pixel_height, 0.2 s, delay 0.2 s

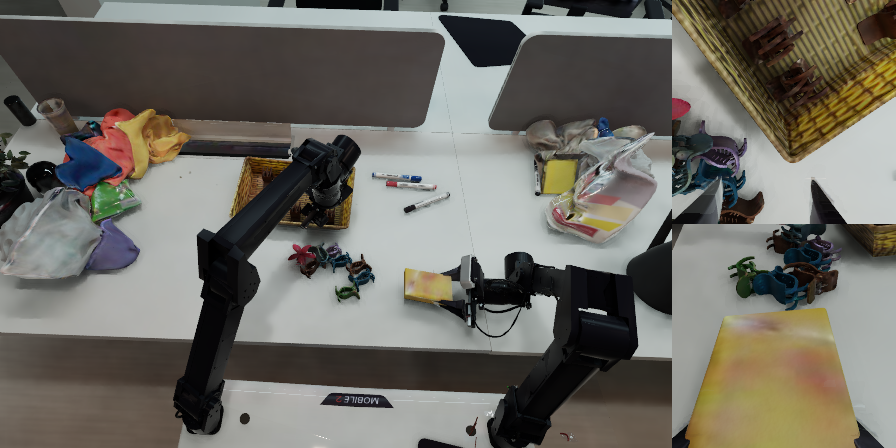R 244 844 388, -92 33 20, 22 2 98, 60. L -7 759 545, 2 96 27, 62 -23 75, 35. Camera 896, 1 83 56, 100 -1 0

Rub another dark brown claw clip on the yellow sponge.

R437288052500500500461 L353238109475413487499
